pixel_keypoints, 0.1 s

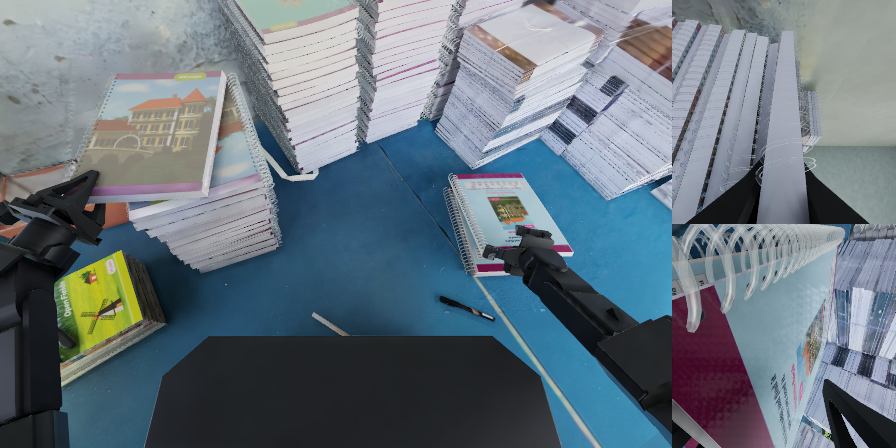R 453 42 754, 14 -40 91, 9 -91 -41, 70. L -391 -70 486, 27 -84 47, 0 -49 -87, 20. Base. Camera 784, 0 -49 -87

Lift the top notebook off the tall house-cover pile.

R700564501671551503684501501 L201525468254422491262434455 B500500501
